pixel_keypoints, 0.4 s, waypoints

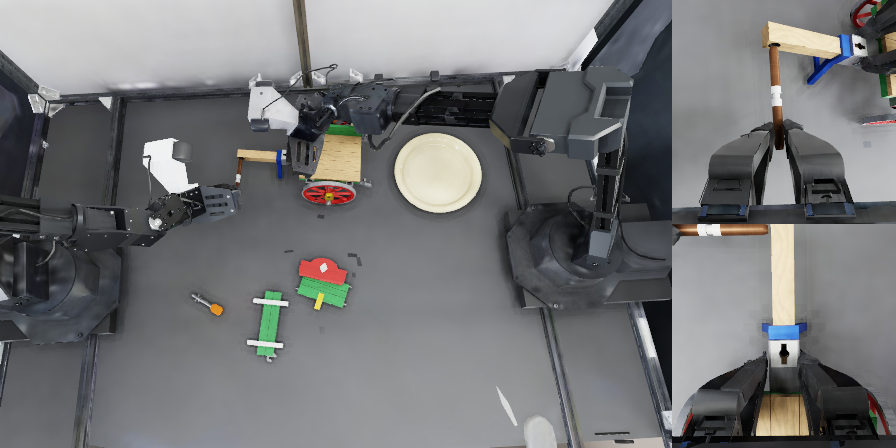R -89 -134 823, -44 25 86, 5 -95 30, 22. L -194 -62 794, 38 -35 86, 90 -5 -42, 7. Camera 810, -1 -31 -95

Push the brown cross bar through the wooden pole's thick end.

R480357500455406504456392496 L356478502402447504394449500
